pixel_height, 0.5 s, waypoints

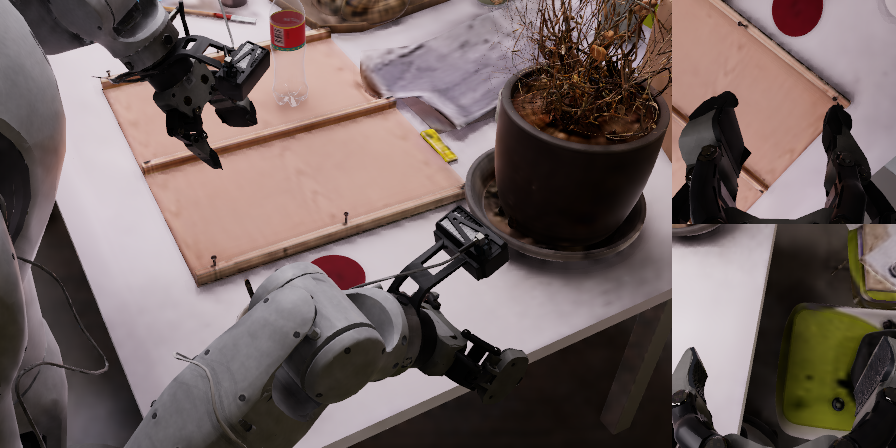R 147 655 543, 67 57 47, 58 -1 -82, 120. L -138 631 848, 52 85 -4, -44 23 -87, 61. Camera 842, 0 67 74, 100 0 0

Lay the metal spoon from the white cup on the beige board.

L260251173517544552499
